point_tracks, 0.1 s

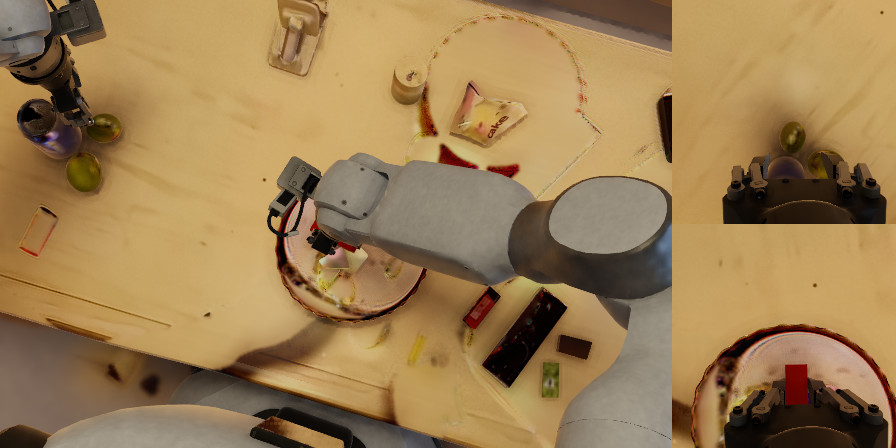R -15 7 1233, -13 10 99, 47 -87 15, 25. L -355 -169 1173, 0 18 98, 35 92 -17, 60. Camera 1266, 0 -18 -98
0: (336.2, 219.7, 1.114)
1: (318.4, 241.6, 1.229)
2: (332.7, 215.3, 1.236)
10: (55.0, 73.1, 1.055)
11: (91.7, 129.2, 1.167)
12: (75.0, 78.2, 1.180)

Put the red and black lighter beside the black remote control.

0: (336.1, 214.9, 1.090)
1: (321.7, 230.3, 1.206)
2: (328.2, 218.3, 1.209)
10: (55.0, 72.9, 1.055)
11: (91.8, 129.3, 1.167)
12: (75.0, 77.8, 1.180)
